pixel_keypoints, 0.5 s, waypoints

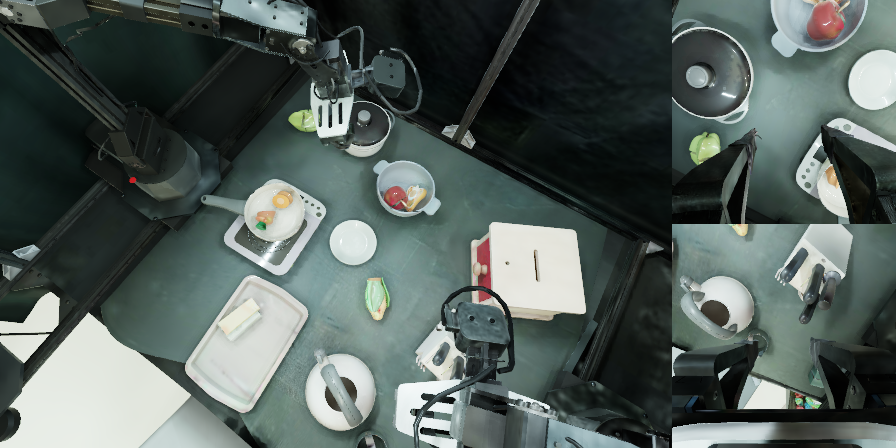R 134 233 451, 1 34 94, 99 13 -6, 47. L 14 -163 645, 26 31 91, 1 95 -33, 48. Camera 730, 0 -35 -94

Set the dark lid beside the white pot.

R643805499582773499634785499 L537232585535327578526288573
